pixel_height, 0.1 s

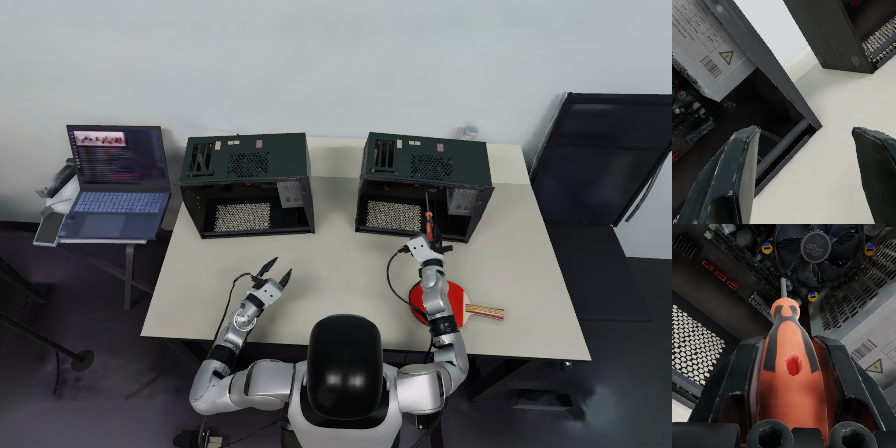R 267 884 597, 9 4 99, 76 -65 -4, 22. L -135 923 500, 52 0 86, 70 57 -43, 45. Camera 1047, 1 82 57, 100 -1 0

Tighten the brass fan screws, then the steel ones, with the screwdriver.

R436228165495500431478 L282266123500500500501
